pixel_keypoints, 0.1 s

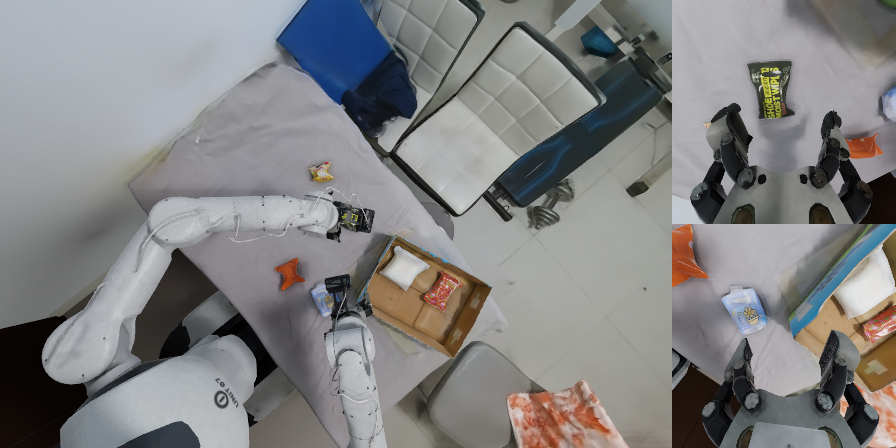R 48 236 972, 6 -19 98, 97 -22 -10, 97. L 15 -2 1051, 28 11 95, -18 98 -5, 100. Camera 1146, -1 -8 -100

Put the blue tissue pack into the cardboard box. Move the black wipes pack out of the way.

R505640517486625514525606518 L494487502503524500508465501
